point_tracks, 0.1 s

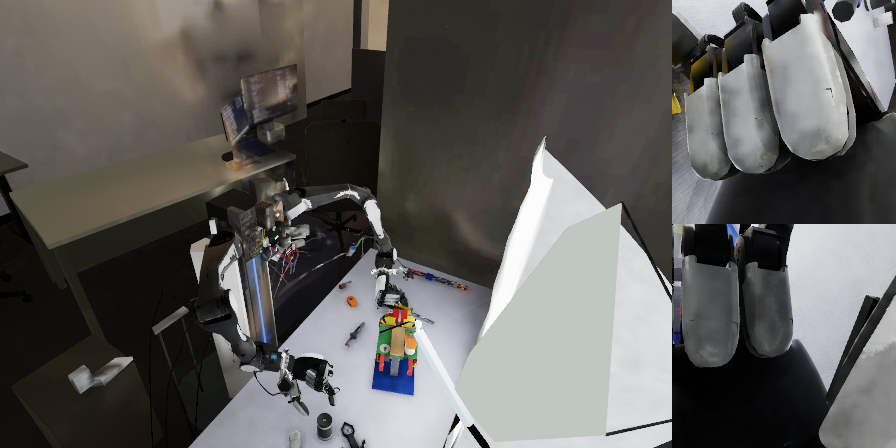R -46 507 1091, 32 90 -29, -91 21 -37, 62, tips 31 117 77, 34 30 83, 22 77 10, 38 76 -3, 52 74 -17. L 265 329 1520, 52 85 10, -58 43 -69, 15, tips 33 -89 73, 34 -47 74, 21 -71 12, 35 -70 -1, 51 -70 -13. Camera 1092, 0 -85 -53
0: (306.4, 362.7, 1.125)
1: (332.7, 400.5, 1.106)
2: (305.7, 411.6, 1.076)
3: (0.031, 0.117, 0.077)
4: (0.034, 0.030, 0.083)
5: (0.022, 0.077, 0.010)
6: (0.038, 0.076, -0.003)
7: (0.052, 0.074, -0.017)
10: (388.7, 282.9, 1.508)
11: (402.2, 311.3, 1.508)
12: (406.4, 306.0, 1.533)
13: (0.033, -0.089, 0.073)
14: (0.034, -0.047, 0.074)
15: (0.021, -0.071, 0.012)
16: (0.035, -0.070, -0.001)
17: (0.051, -0.070, -0.013)

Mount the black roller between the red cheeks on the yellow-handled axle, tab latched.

0: (308.4, 363.1, 1.124)
1: (333.1, 401.8, 1.106)
2: (306.7, 411.7, 1.080)
3: (0.031, 0.118, 0.077)
10: (388.7, 282.8, 1.508)
11: (403.1, 310.1, 1.514)
12: (405.5, 307.1, 1.527)
16: (0.036, -0.070, -0.001)
